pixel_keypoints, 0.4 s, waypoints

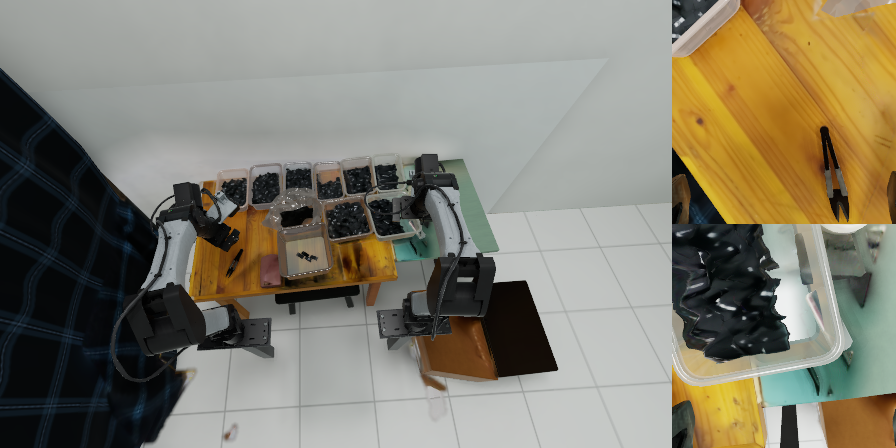R 232 -24 920, 3 25 97, 100 1 -4, 97. L -345 22 933, 6 12 99, 85 51 -11, 96. Camera 1428, -2 -49 -87

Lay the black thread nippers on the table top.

R587469500557488500599488500 L371490483403524481371488485
